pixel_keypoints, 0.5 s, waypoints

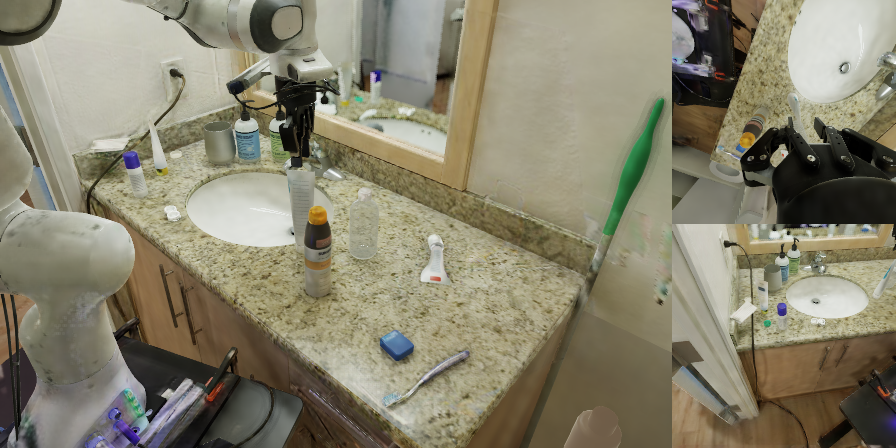R -71 -134 954, 2 83 55, 26 -54 80, 43. Camera 650, 0 -83 -56

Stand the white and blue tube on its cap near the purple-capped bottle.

R463366540462459536469434540
